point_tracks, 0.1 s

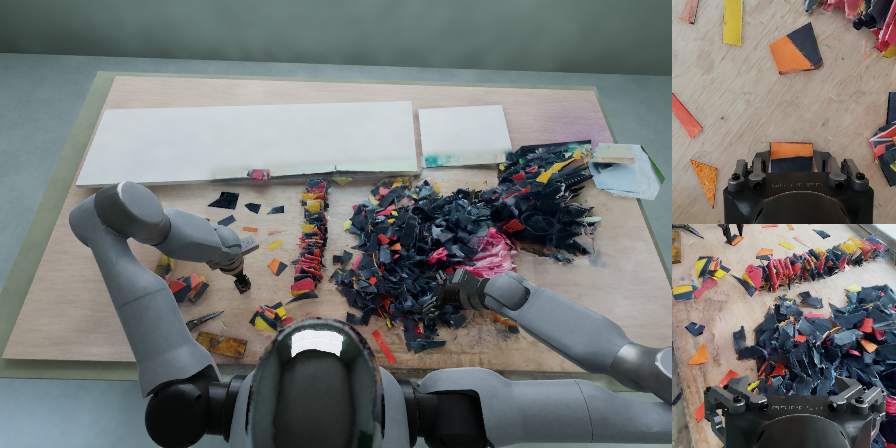R 229 200 1098, -53 13 84, 45 -79 41, 101. L -305 194 1263, -1 46 89, 55 74 -38, 53. Camera 1230, 2 -46 -89
0: (447.7, 294.2, 0.997)
1: (407.7, 311.8, 1.073)
2: (423.1, 275.4, 1.123)
10: (236.0, 269.6, 1.156)
11: (249.0, 291.4, 1.249)
12: (239.0, 273.8, 1.276)

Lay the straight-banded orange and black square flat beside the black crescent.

0: (447.8, 294.3, 0.997)
1: (407.6, 311.9, 1.073)
2: (423.1, 275.4, 1.123)
10: (236.3, 269.6, 1.149)
11: (246.3, 286.7, 1.249)
12: (241.9, 279.0, 1.261)
